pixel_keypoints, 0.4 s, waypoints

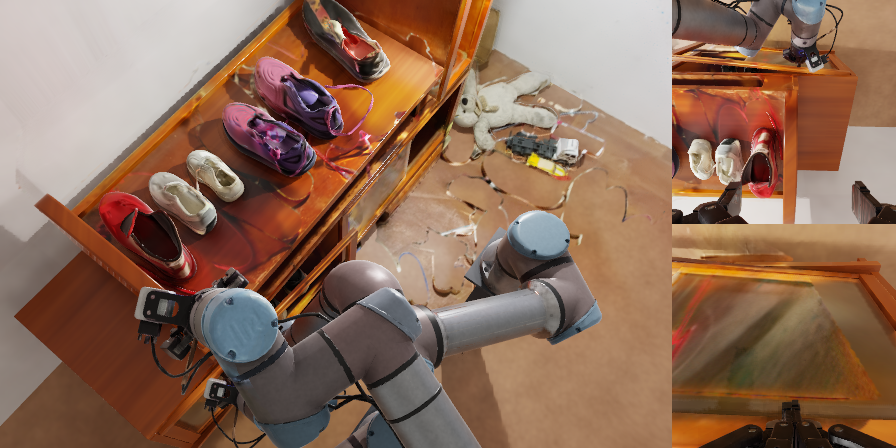R -281 388 1459, -52 -6 85, -62 72 -33, 0. L -216 134 895, -38 8 92, -61 72 -32, 88. Camera 1871, 0 -41 -91

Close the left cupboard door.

R406746502391719502385729502 L377636500338670499387587501
